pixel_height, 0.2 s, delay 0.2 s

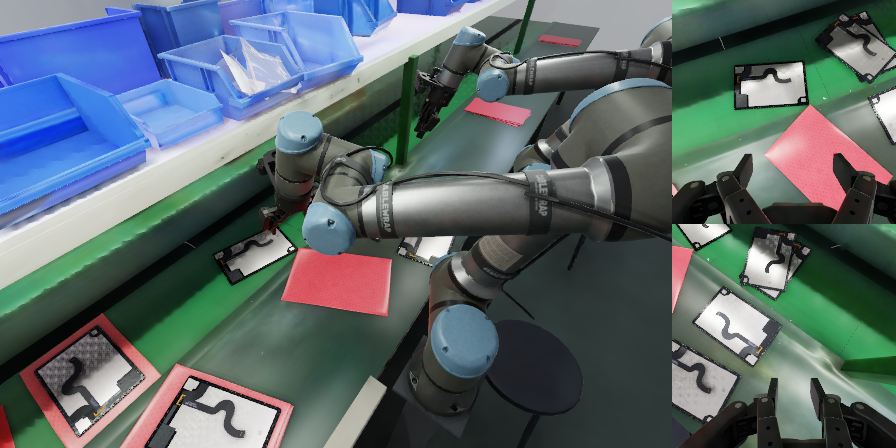R 284 547 1022, -32 95 2, 1 -2 100, 39. L -115 550 570, -18 94 28, 84 -1 55, 88. Camera 790, 0 69 72, 100 0 0

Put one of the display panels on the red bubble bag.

R405160142503457490499 L292233135491525493500
